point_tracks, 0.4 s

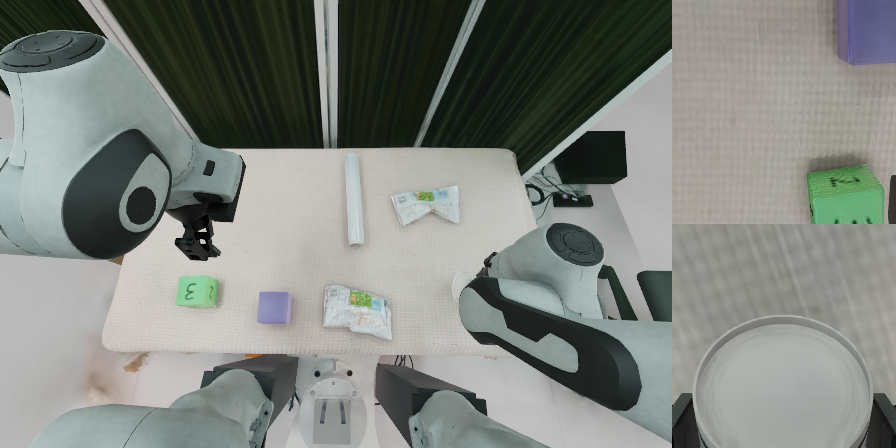R 351 160 675, 8 41 91, -34 87 -36, 63. L -210 8 501, 0 42 91, -6 91 -42, 85. Camera 766, 1 -38 -92
0: (502.9, 278.3, 0.566)
1: (482.3, 273.9, 0.690)
2: (477.1, 306.2, 0.660)
10: (188.2, 194.3, 0.392)
11: (213.2, 256.3, 0.479)
12: (226.6, 203.3, 0.523)

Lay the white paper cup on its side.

0: (530.4, 281.4, 0.582)
1: (485.8, 269.2, 0.706)
2: (481.4, 300.9, 0.675)
